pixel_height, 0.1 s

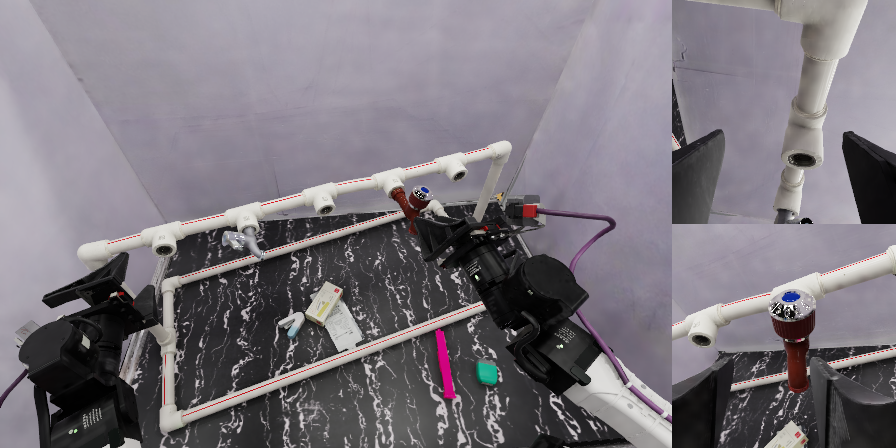R 155 425 388, -33 -19 92, 83 40 38, 55. L -366 482 322, -35 12 93, -12 -99 8, 84. Camera 844, -2 74 67, 100 3 0

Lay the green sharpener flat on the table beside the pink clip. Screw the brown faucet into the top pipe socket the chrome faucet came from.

R430237380489502491499 L126270389508503513501
